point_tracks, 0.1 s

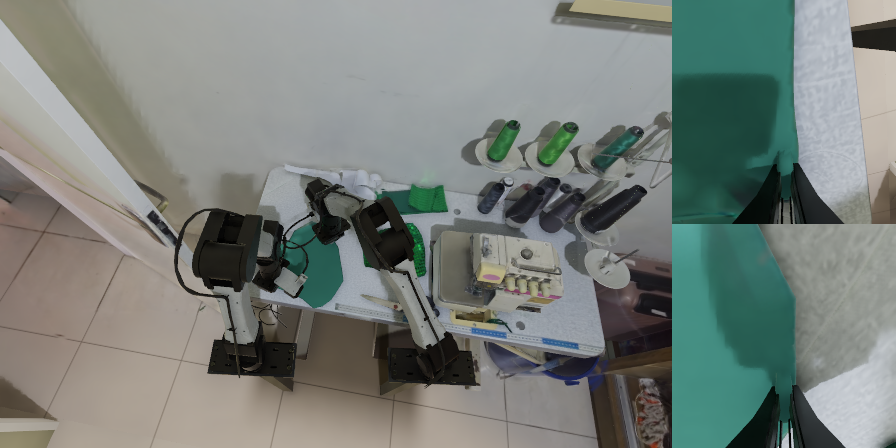R -13 50 1148, 0 48 88, 85 -47 25, 8. L -184 177 1076, -2 50 87, -44 77 -45, 8. Camera 1047, 1 -48 -88
0: (331.2, 221.4, 1.042)
1: (328.0, 241.6, 1.144)
2: (335.6, 237.4, 1.151)
10: (269.4, 267.0, 0.972)
11: (272.7, 286.5, 1.070)
12: (277.5, 278.6, 1.082)

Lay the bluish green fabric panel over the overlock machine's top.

0: (326.9, 226.7, 1.012)
1: (327.7, 240.3, 1.125)
2: (333.0, 236.9, 1.127)
10: (274.3, 265.8, 0.960)
11: (274.5, 282.0, 1.063)
12: (278.1, 276.3, 1.071)
